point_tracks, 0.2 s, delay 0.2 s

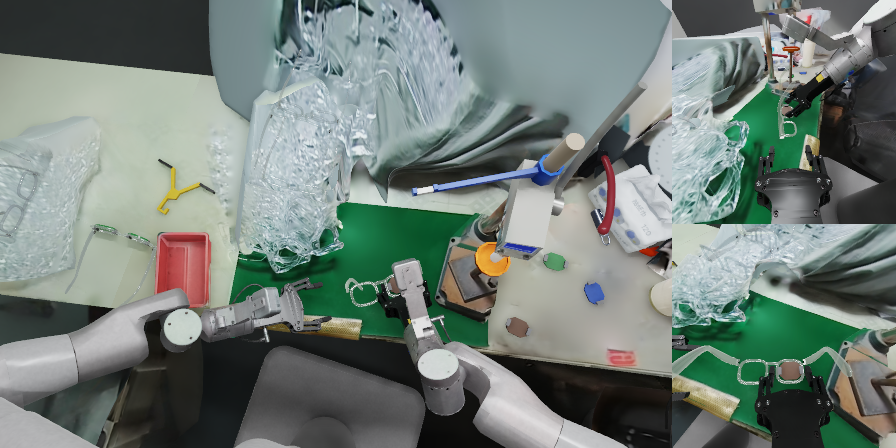R 126 124 976, -13 -46 88, 96 -27 0, 57. L -33 150 950, 89 -12 43, 26 92 -28, 58. Camera 1003, 0 -29 -96
0: (417.5, 326.7, 0.871)
1: (381.7, 292.9, 0.976)
2: (419.8, 282.2, 0.976)
10: (257.9, 315.5, 0.898)
11: (323.8, 323.2, 0.939)
12: (313.5, 283.2, 0.961)

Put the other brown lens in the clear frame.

0: (436.6, 341.8, 0.830)
1: (397.1, 305.2, 0.935)
2: (433.6, 293.3, 0.935)
10: (257.8, 315.5, 0.898)
11: (323.8, 323.6, 0.939)
12: (313.3, 282.9, 0.961)
